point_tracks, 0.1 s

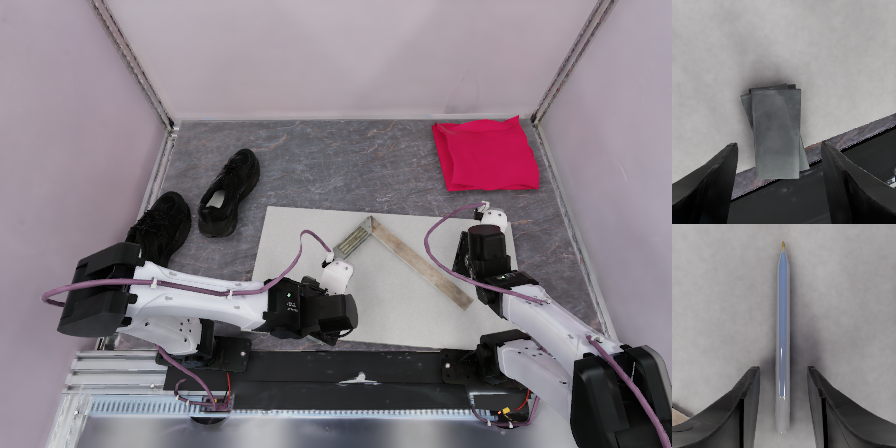R 316 83 883, 18 -29 94, 98 16 -14, 33. L -28 204 797, 27 4 96, 89 38 -27, 58. Camera 851, -3 -50 -87
0: (477.4, 280.2, 0.770)
1: (457.2, 256.7, 0.887)
2: (479.8, 260.5, 0.879)
10: (303.4, 332.2, 0.682)
11: (339.4, 327.1, 0.787)
12: (307.5, 310.8, 0.808)

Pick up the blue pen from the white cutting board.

0: (475.6, 279.7, 0.780)
1: (456.7, 254.0, 0.894)
2: (478.6, 258.2, 0.888)
10: (303.0, 336.2, 0.703)
11: (337.7, 330.8, 0.808)
12: (306.7, 314.9, 0.829)
